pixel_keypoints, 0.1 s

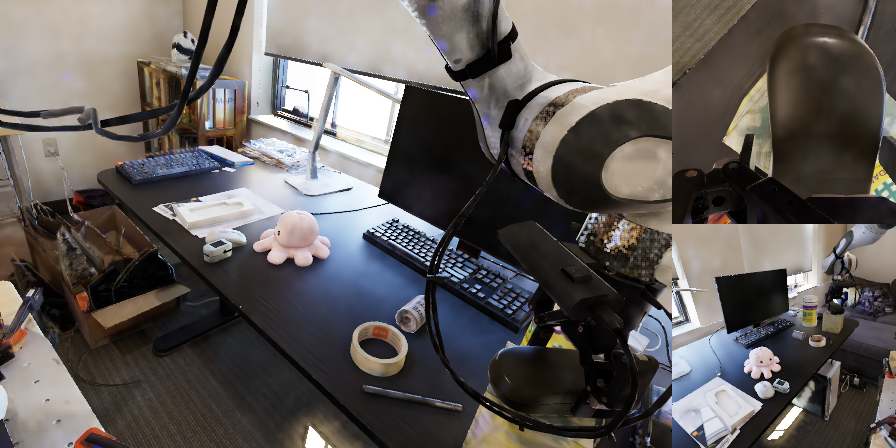R 258 184 433, -15 88 44, -4 -45 89, 88. Camera 474, 13 -89 -44

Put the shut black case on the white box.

R767618510749797515699688504
